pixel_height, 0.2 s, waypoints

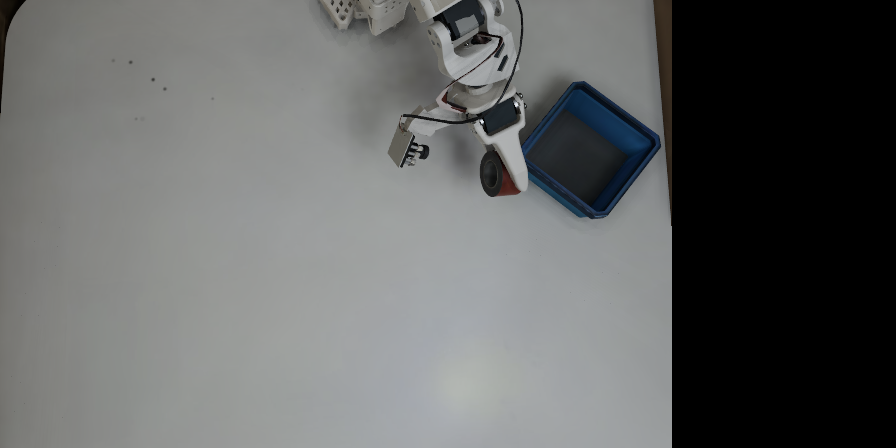R 159 621 173, 36 73 -58, -27 68 68, 43. Camera 713, -1 98 18, 100 1 0

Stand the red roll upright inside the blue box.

R532158095518513487457
